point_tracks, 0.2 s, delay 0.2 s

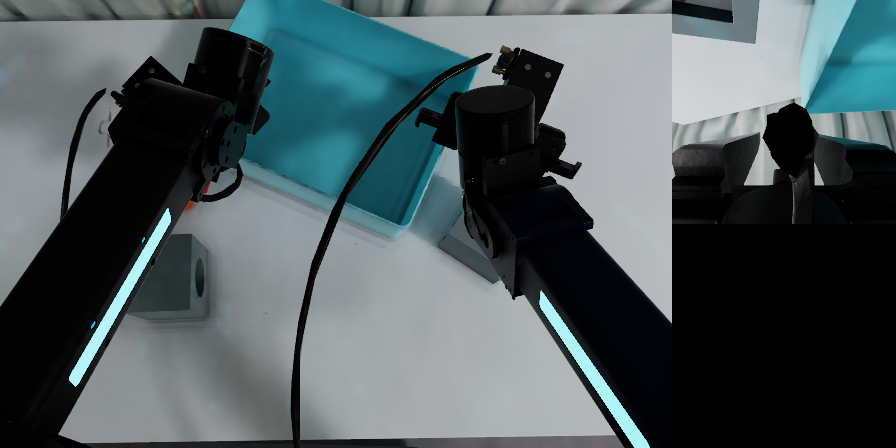R 184 -124 650, 23 -55 80, -93 -36 2, 51. L -145 -98 660, -22 -14 96, -67 74 -4, 51. Camera 763, 0 -26 -96
0: (495.8, 164.2, 0.553)
1: (525.9, 126.6, 0.649)
2: (467.6, 104.3, 0.650)
10: (212.4, 140.2, 0.544)
11: (190.6, 162.3, 0.658)
12: (232.2, 117.8, 0.661)

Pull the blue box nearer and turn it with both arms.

0: (473.6, 113.5, 0.596)
1: (500.8, 102.8, 0.701)
2: (449.3, 78.7, 0.704)
10: (252.6, 142.6, 0.569)
11: (216.0, 170.0, 0.677)
12: (240.2, 117.2, 0.680)
